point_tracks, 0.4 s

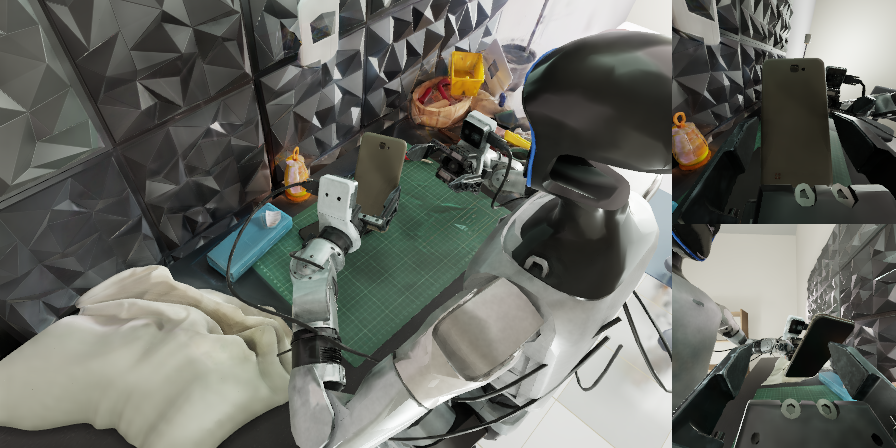R 147 -85 681, -68 14 -72, -65 -58 50, 82. L 55 -58 684, 50 -71 49, 85 29 -44, 78. Camera 663, 0 -62 -78
0: (467.8, 164.8, 0.768)
1: (457.6, 186.4, 0.656)
2: (407.3, 152.0, 0.707)
10: (332.9, 243.6, 0.625)
11: (400.9, 194.4, 0.662)
12: (344.9, 178.6, 0.705)

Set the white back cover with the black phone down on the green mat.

0: (462.0, 169.1, 0.765)
1: (455.7, 185.9, 0.648)
2: (403.9, 151.9, 0.698)
10: (336.5, 241.0, 0.620)
11: (404.6, 185.9, 0.638)
12: (356.6, 168.2, 0.678)
